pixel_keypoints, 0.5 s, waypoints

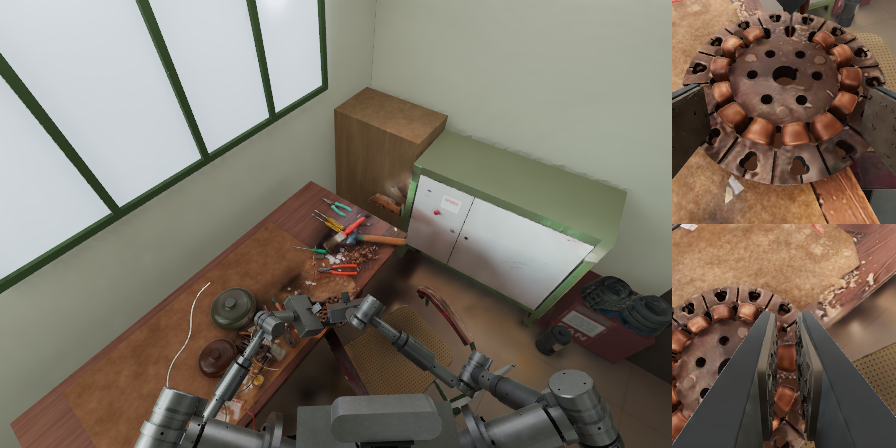R 31 304 1262, -12 3 99, 98 -17 12, 8. L -37 346 1259, 67 14 73, 48 66 -57, 78. Camera 1222, -2 -65 -76

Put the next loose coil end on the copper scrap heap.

R513626497507616498511615496 L468636501497650501485619501
